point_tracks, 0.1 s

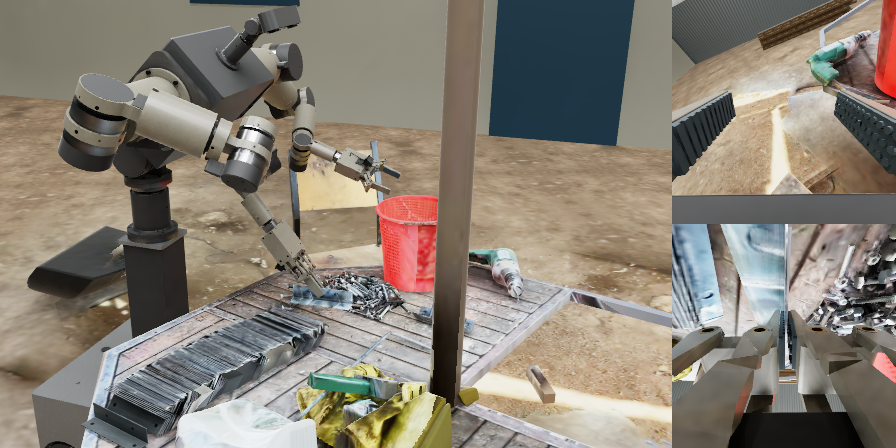R -42 156 1838, 60 80 10, 28 -33 90, 2. L 176 -119 2312, 89 42 -16, -40 60 -69, 76. Camera 852, 0 -94 -34
0: (287.9, 249.6, 1.826)
1: (317.0, 291.7, 1.828)
2: (319.8, 287.9, 1.848)
10: (358.9, 167.4, 2.331)
11: (389.3, 193.1, 2.279)
12: (400.6, 175.1, 2.345)

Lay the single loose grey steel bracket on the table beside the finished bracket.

0: (293.4, 250.3, 1.828)
1: (322.2, 292.5, 1.831)
2: (324.8, 289.1, 1.849)
